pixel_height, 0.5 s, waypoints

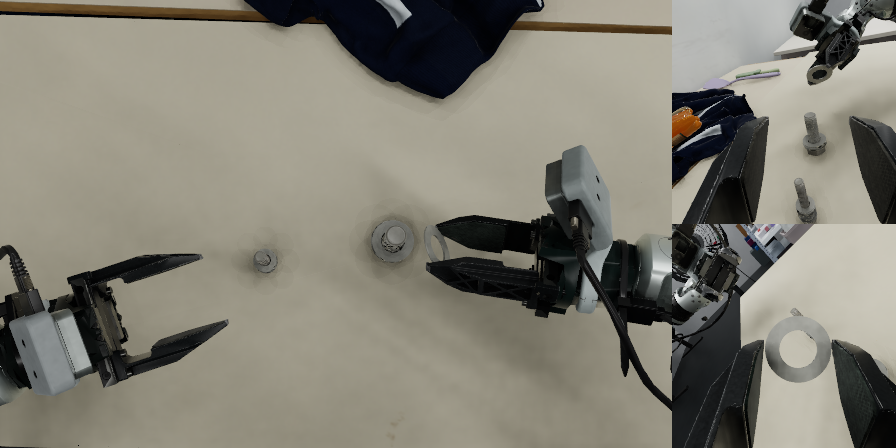R 81 566 56, -98 14 17, 22 67 71, 35. L -98 538 22, 94 -1 33, 32 18 -93, 43. Camera 683, 0 99 13, 100 0 0

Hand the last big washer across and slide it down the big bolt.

R455258092531505467465 L122312141483493514501
